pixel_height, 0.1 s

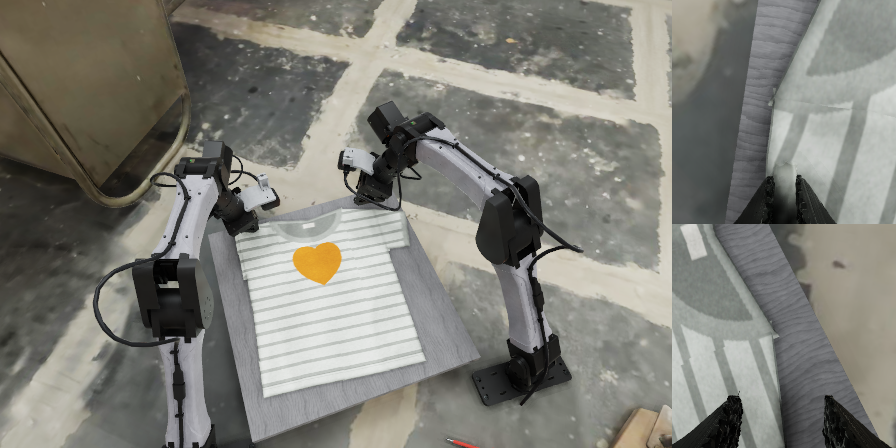R 57 804 615, -48 88 2, 15 6 99, 43. L -194 839 547, 30 94 14, 46 -2 -89, 12. Camera 939, 0 83 55, 100 0 0

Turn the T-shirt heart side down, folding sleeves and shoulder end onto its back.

R361199129502490485501 L253227099500500500488
